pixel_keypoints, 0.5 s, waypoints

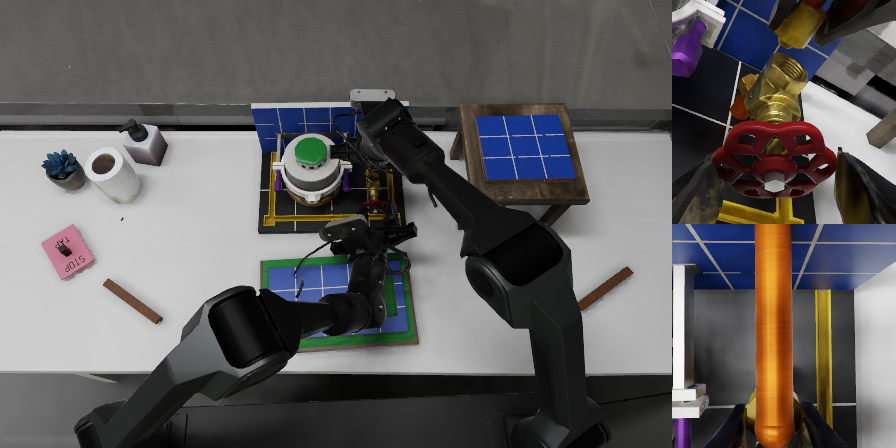R 69 -119 869, 0 5 100, 100 -1 0, 22. L 73 -26 873, 16 -73 67, 86 -23 -45, 53. Camera 849, 0 -42 -91

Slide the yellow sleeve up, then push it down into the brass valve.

R544375488532395490543395490 L531548504546470514531476493
